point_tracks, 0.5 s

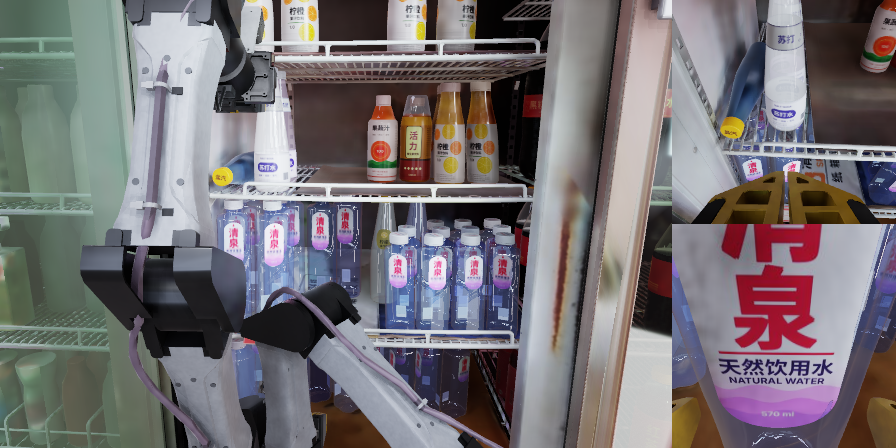R -84 363 890, 20 -5 98, 98 2 -20, 86. L -119 -162 628, 3 12 99, 100 1 -4, 0. Camera 651, 0 -97 -22
0: (270.7, 448.3, 0.772)
1: (265.5, 412.5, 0.900)
2: (319.0, 418.4, 0.879)
10: (222.6, 61.7, 0.509)
11: (254.7, 102.8, 0.627)
12: (239.9, 102.8, 0.628)

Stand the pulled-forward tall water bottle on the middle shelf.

0: (270.9, 445.2, 0.779)
1: (266.0, 409.9, 0.907)
2: (319.1, 415.6, 0.885)
10: (222.8, 61.7, 0.509)
11: (254.6, 103.0, 0.628)
12: (239.8, 103.0, 0.628)
